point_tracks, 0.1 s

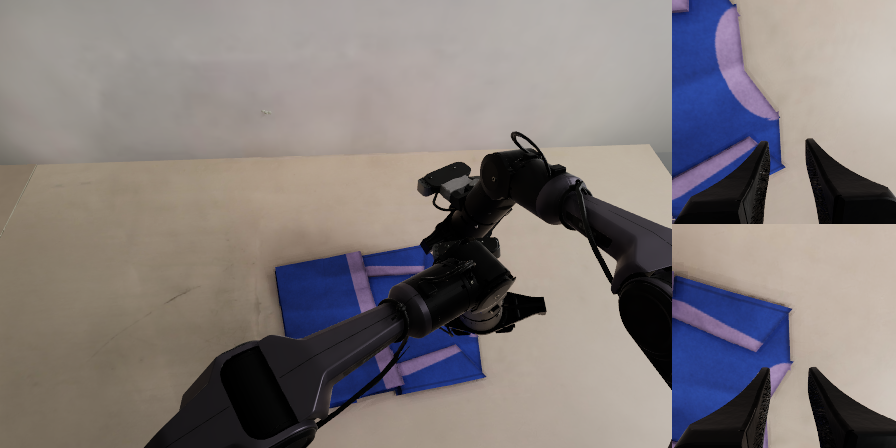R 198 35 754, -11 45 89, 88 -37 30, 29. L 219 148 661, 31 42 85, 95 -14 -28, 29. Camera 704, 0 -60 -80
0: (479.4, 210.7, 0.648)
1: (440.0, 249.8, 0.747)
2: (463.0, 238.6, 0.762)
10: (478.4, 300.4, 0.559)
11: (498.6, 320.8, 0.655)
12: (464.6, 323.2, 0.668)

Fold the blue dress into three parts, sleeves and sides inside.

0: (476.6, 208.5, 0.654)
1: (437.8, 247.4, 0.753)
2: (460.6, 236.1, 0.768)
10: (483.4, 302.4, 0.561)
11: (503.8, 323.6, 0.655)
12: (469.3, 326.1, 0.669)
